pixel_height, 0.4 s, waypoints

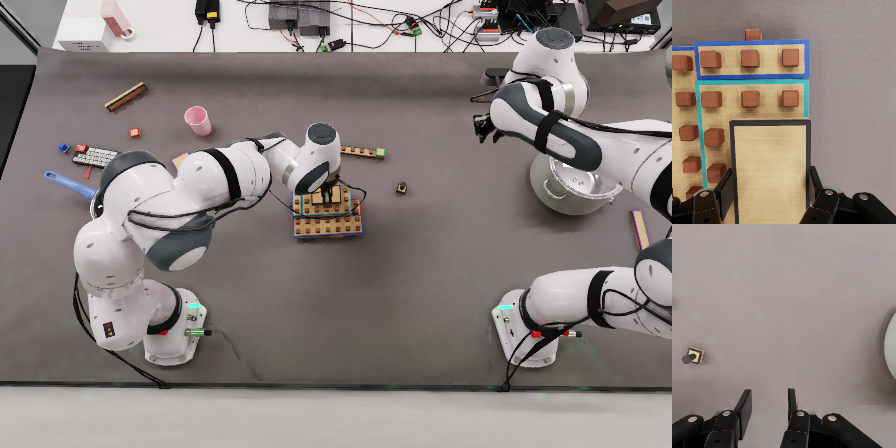R 409 930 586, 0 100 0, 100 0 -1, 34. L -40 1150 519, 1 100 0, -5 0 100, 63. Camera 1214, -1 94 34, 100 1 0

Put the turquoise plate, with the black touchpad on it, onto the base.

R489138284500500500499 L327195057500500500460
